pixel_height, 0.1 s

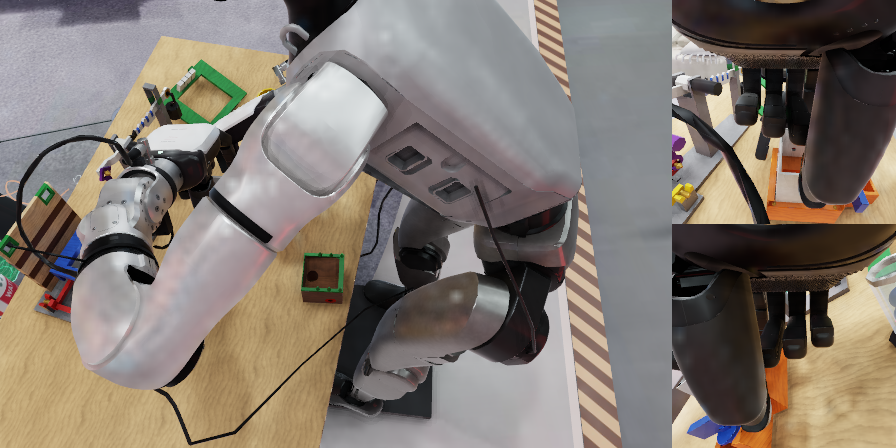R -152 665 425, 1 64 -77, -100 -1 -3, 98, tips 11 56 191, -9 214 189, -14 79 131, -32 79 122, -51 87 115. L -165 610 395, 48 87 -7, -13 -1 -99, 80, tips -49 -68 185, -70 -204 180, -50 -79 119, -66 -78 108, -83 -83 96. Camera 879, 0 87 49, 100 0 0

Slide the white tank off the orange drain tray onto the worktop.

R240201209500501500507t500501501i500500500 L226198261499501500507t500500500i500500500m500500500
